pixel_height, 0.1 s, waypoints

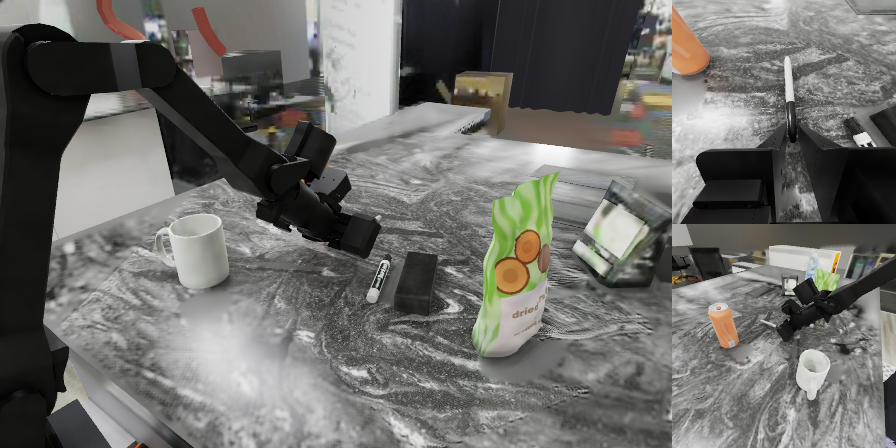R 0 345 620, 42 71 56, 80 0 -60, 10. Camera 373, -1 45 89, 100 3 0

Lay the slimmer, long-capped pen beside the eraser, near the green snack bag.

R342231044502501500490
